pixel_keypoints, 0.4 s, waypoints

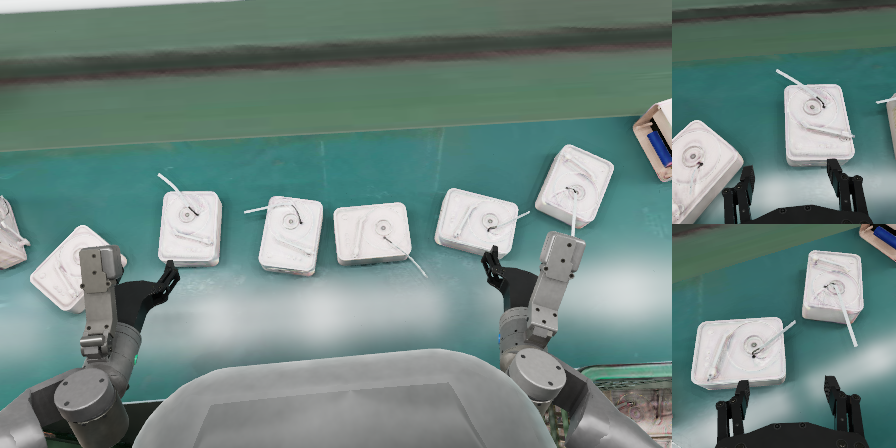R 280 55 834, 24 -53 81, 96 28 -10, 71. L -291 68 829, -5 -57 82, 100 -7 1, 71. Camera 921, 0 -31 -95

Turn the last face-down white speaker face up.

R684631498651540498712566498 L289653499341565499278571499
